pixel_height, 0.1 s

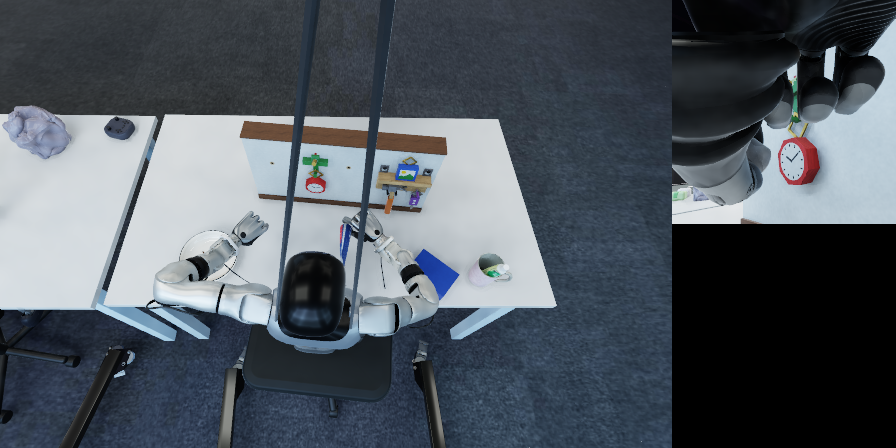R 50 938 515, -86 50 13, -39 -79 48, 16, tips -41 78 127, -38 108 127, -32 75 77, -47 78 73, -57 81 60. L -220 937 498, 4 90 43, 77 -31 55, 12, tips 15 83 128, 12 109 127, 14 81 76, 29 84 75, 42 84 66. Camera 1057, 2 88 48, 100 -2 0

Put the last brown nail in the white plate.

R346225118500500500484t500499500i500500500l500500500 L248234108496489503488t500500500
